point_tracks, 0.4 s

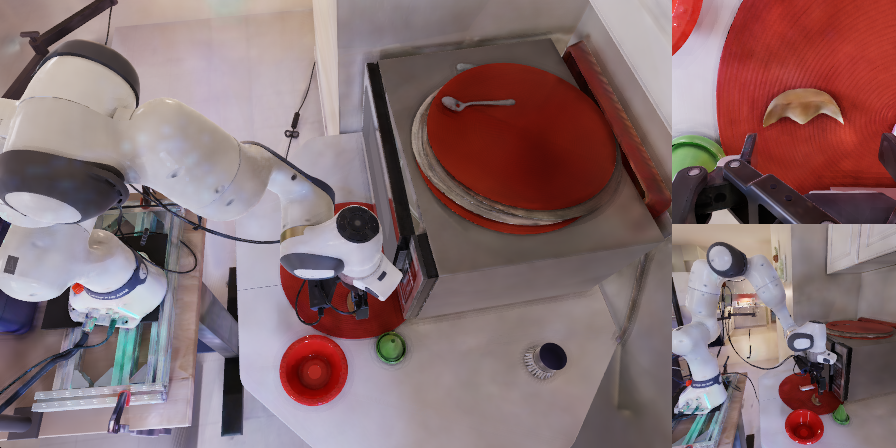R 48 159 993, 3 46 88, -13 -88 46, 88. Camera 1028, -1 -46 -89
0: (357.5, 273.8, 0.887)
1: (360.6, 315.5, 0.968)
2: (353.3, 271.0, 1.018)

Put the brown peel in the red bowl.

0: (361.3, 277.3, 0.887)
1: (362.9, 318.0, 0.969)
2: (355.3, 273.2, 1.018)
